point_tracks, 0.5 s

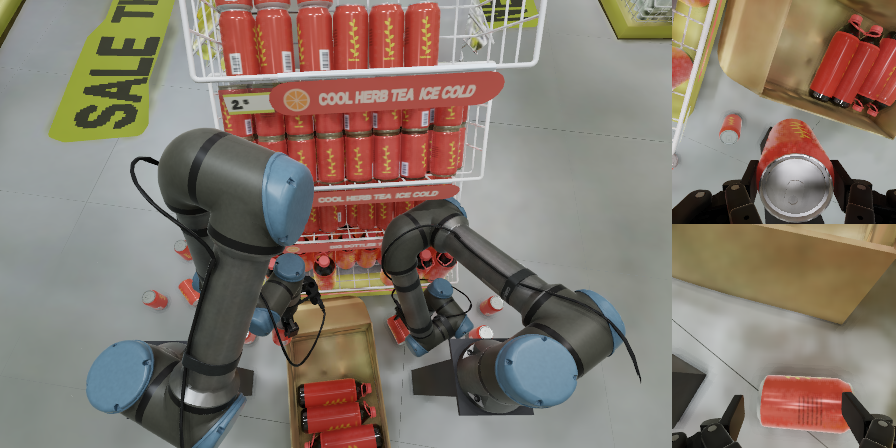R 261 417 1412, -32 65 69, -49 -74 47, 87. L -159 301 1078, -14 65 75, 49 70 -52, 64. Camera 1564, 0 -42 -91
0: (416.7, 315.0, 1.329)
1: (410.1, 341.5, 1.387)
2: (394.5, 317.8, 1.437)
10: (284.7, 304.6, 0.988)
11: (289.2, 335.8, 1.056)
12: (277.7, 312.1, 1.100)

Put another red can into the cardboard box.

0: (453.1, 314.0, 1.305)
1: (445.9, 335.4, 1.386)
2: (434.7, 308.9, 1.432)
10: (314.5, 337.6, 1.072)
11: (315.9, 355.9, 1.161)
12: (313.2, 335.6, 1.192)
